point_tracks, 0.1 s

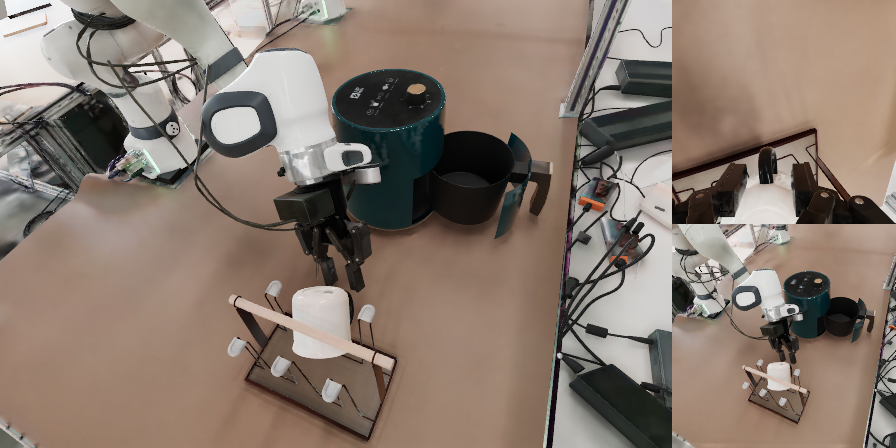R 13 95 623, 24 91 33, 74 5 -67, 37. Camera 646, -12 -65 -75
0: (325.4, 215.1, 0.583)
1: (330.9, 278.4, 0.642)
2: (356.8, 283.5, 0.604)

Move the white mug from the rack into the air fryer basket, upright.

0: (330.2, 226.0, 0.599)
1: (334.5, 286.8, 0.658)
2: (359.8, 292.7, 0.620)
